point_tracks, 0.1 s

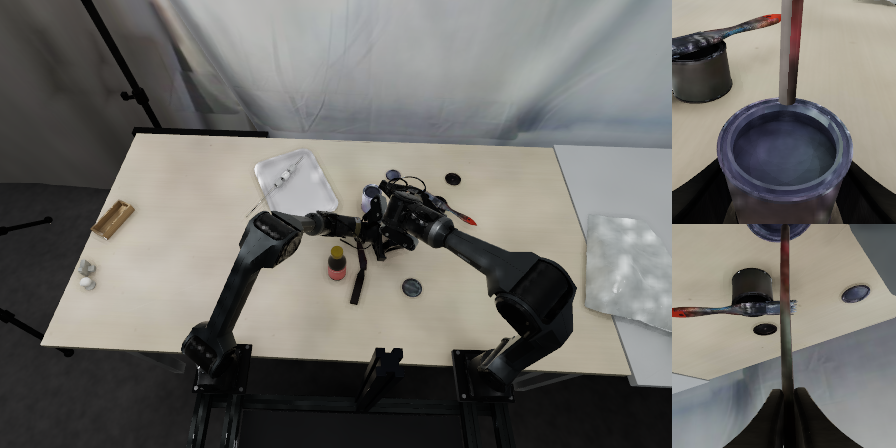R 195 -62 878, 35 -18 92, -83 -51 22, 6. L 182 32 1035, 94 9 32, 9 85 -52, 57. Camera 931, 0 -52 -86
0: (408.0, 204.6, 0.767)
1: (421.1, 200.9, 0.875)
2: (411.9, 195.6, 0.880)
10: (361.0, 231.7, 0.996)
11: (402.1, 247.2, 1.015)
12: (397.2, 224.0, 1.055)

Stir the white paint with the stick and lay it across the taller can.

0: (406.6, 207.9, 0.780)
1: (419.0, 203.3, 0.888)
2: (411.8, 199.2, 0.892)
10: (361.0, 231.7, 0.997)
11: (400.8, 240.8, 1.026)
12: (398.5, 230.0, 1.044)
